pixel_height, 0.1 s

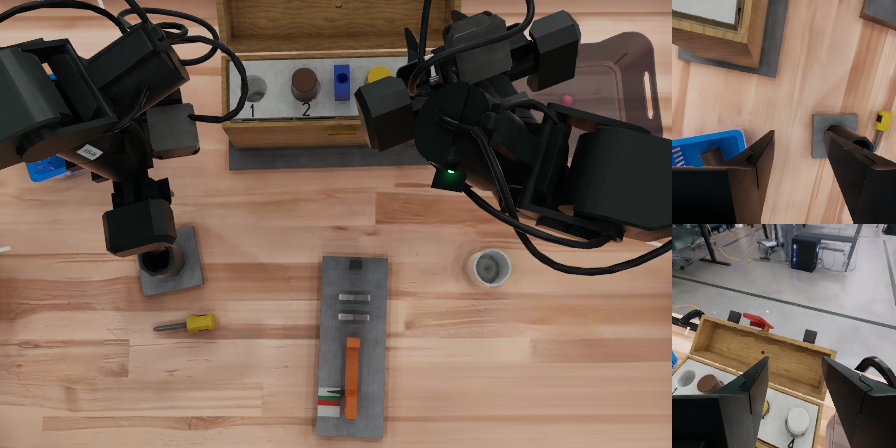R 86 625 237, -31 49 82, 93 -1 36, 40. L -182 746 131, 22 97 -8, 20 -13 -97, 38. Camera 858, 0 99 11, 100 0 0

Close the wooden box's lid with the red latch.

R435032233500500500501 L149182106498499504499
